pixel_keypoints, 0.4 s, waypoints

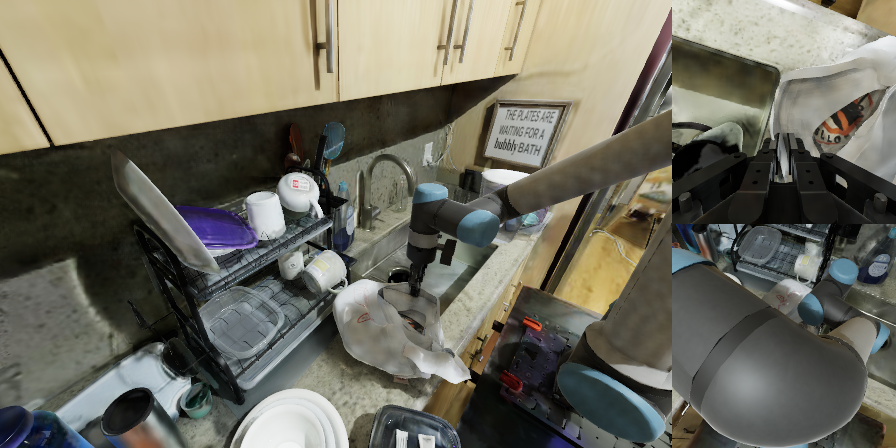R 226 185 764, 1 90 43, -48 38 -79, 8. Camera 800, -3 -86 -51

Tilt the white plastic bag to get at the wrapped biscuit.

R584535526579590506578594514
